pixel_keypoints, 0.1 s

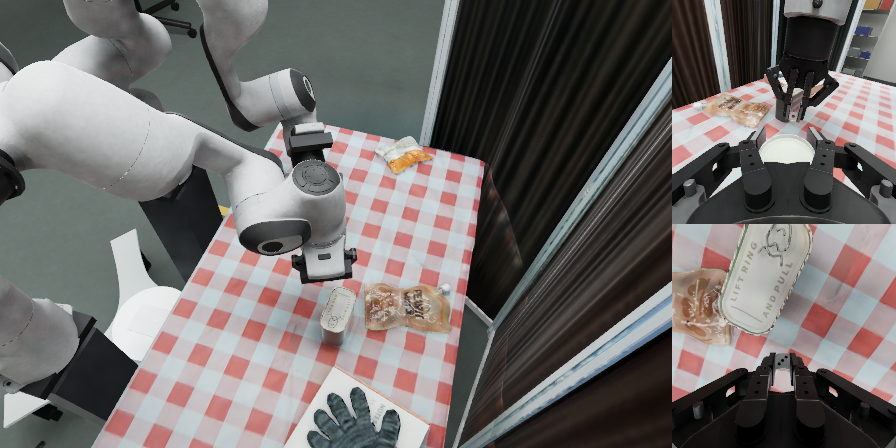R -21 105 934, 3 53 85, -99 11 -4, 16. L -33 -20 973, 22 94 -26, -96 16 -24, 49. Camera 890, 0 -58 -81

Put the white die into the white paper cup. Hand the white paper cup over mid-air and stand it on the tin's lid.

R476542450489572463478573465 L474405475470484465501480483
